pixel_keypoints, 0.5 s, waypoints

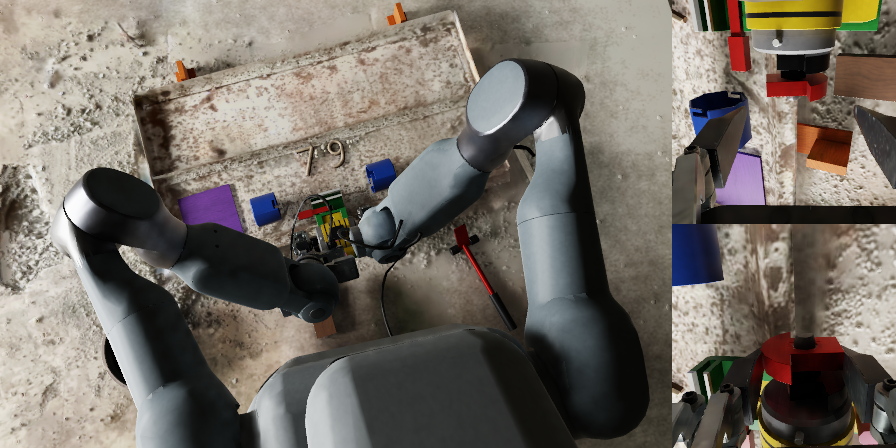R 73 4 1222, -5 -4 100, 27 96 6, 49. L -69 61 1171, -10 -19 98, 27 94 21, 72. Camera 1331, 0 -16 -99

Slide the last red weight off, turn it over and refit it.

R537506500529494501533510499 L474552543477560540466502537
